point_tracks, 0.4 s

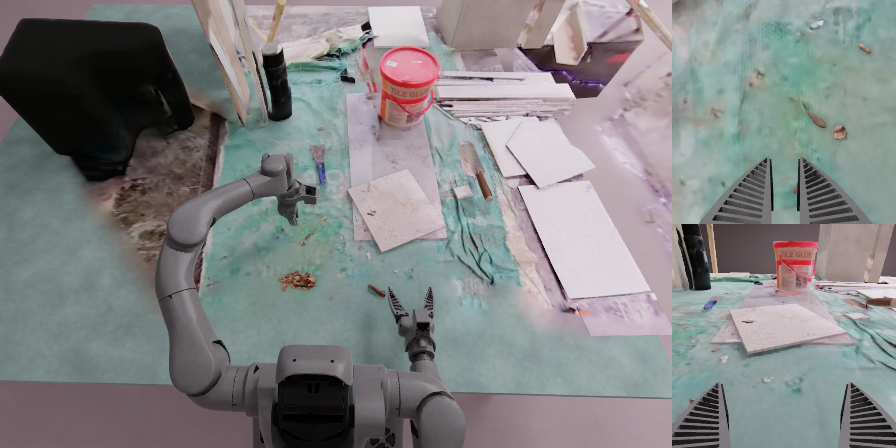R 236 214 1176, 2 -61 79, 100 -1 -3, 119. L -148 -16 1328, 3 44 90, -3 90 -44, 27. Camera 1187, -1 -52 -86
0: (415.2, 321.3, 1.081)
1: (387.8, 290.7, 1.178)
2: (431.5, 290.5, 1.174)
10: (290.4, 203.3, 1.220)
11: (294.6, 225.5, 1.317)
12: (295.7, 214.0, 1.338)

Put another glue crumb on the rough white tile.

0: (415.2, 321.3, 1.081)
1: (387.9, 290.7, 1.178)
2: (431.3, 290.5, 1.174)
10: (281.4, 204.2, 1.222)
11: (286.1, 227.6, 1.316)
12: (286.9, 216.0, 1.339)
